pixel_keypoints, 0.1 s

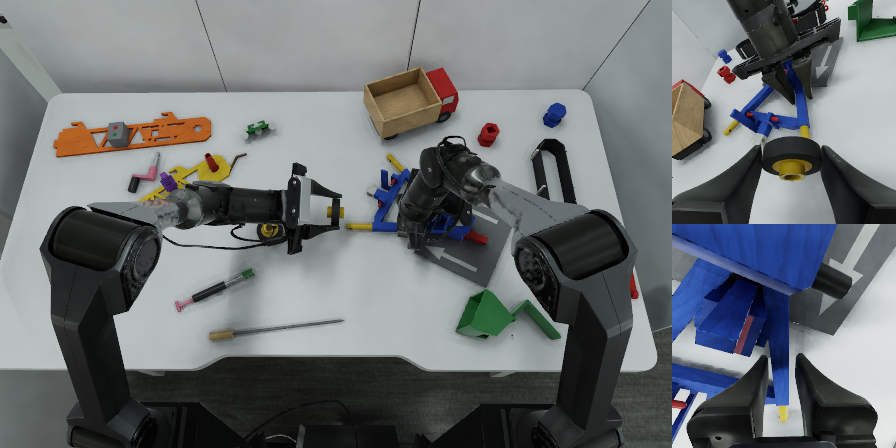R 126 5 894, -16 42 89, -9 90 -44, 22. L -5 -21 849, 86 5 50, -6 100 -1, 49. Camera 847, -2 -40 -92

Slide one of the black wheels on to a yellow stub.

R587459506566497500566511511 L435475500497493500497471500
